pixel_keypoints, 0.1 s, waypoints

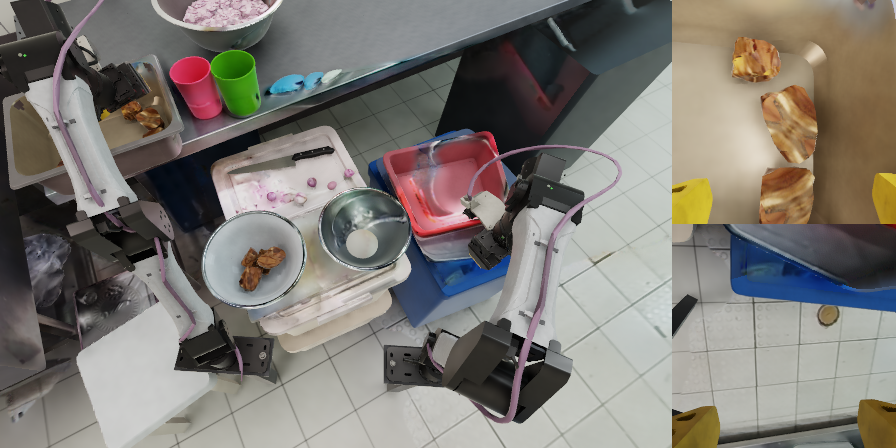R 323 47 718, 14 33 93, 83 -55 7, 60. L -424 -244 704, -14 -14 98, 85 -53 4, 71. Camera 840, 0 -47 -88

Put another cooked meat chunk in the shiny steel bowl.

R678506500644550500674519500 L259299574316300556279338571
